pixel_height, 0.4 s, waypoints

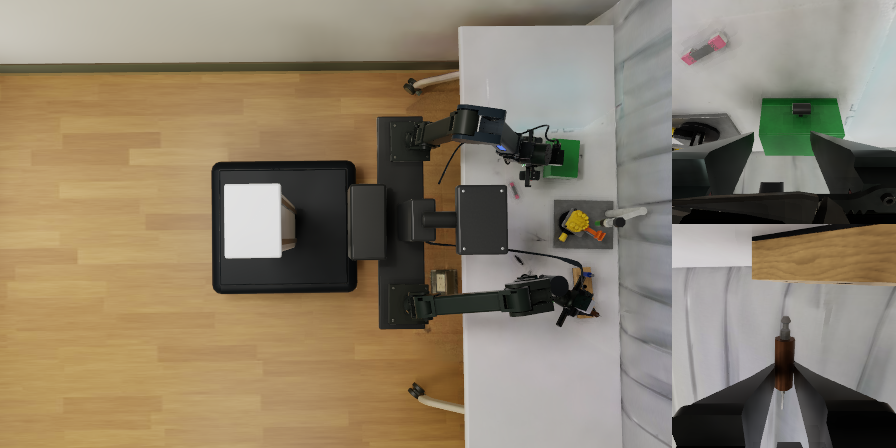R 813 1885 -230, 87 13 -48, 47 5 88, 16. L 648 1887 233, 57 82 -6, 9 1 100, 56. Camera 1983, 2 100 2, 100 -2 0

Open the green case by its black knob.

R591312085498499499484 L538158076501500501499
